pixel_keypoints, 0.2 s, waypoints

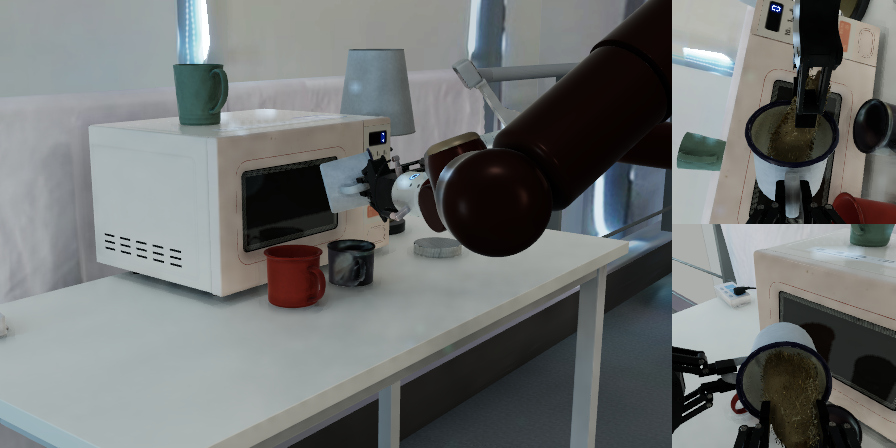R 94 -75 1358, -97 25 0, -5 -22 98, 40. L 44 -58 1290, -39 -11 91, 25 94 22, 13. Camera 407, 0 -98 -21

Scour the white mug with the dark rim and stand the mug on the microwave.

R625403502553432518551429489 L566453500531453499528434501
